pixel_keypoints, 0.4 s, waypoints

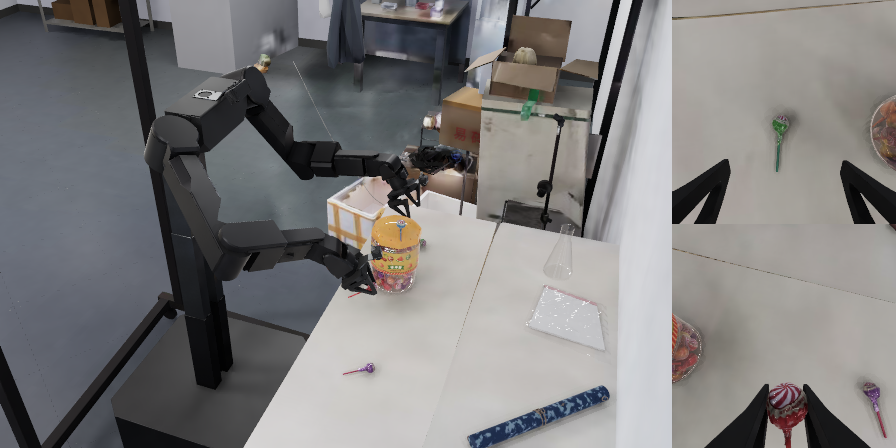R 101 175 1769, 67 61 42, -5 61 -79, 26. L 255 -48 2156, 47 84 27, -47 49 -73, 84. Camera 1318, 0 -83 -56

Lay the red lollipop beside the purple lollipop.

R523615492541656493540670496 L560433500569491499583467502
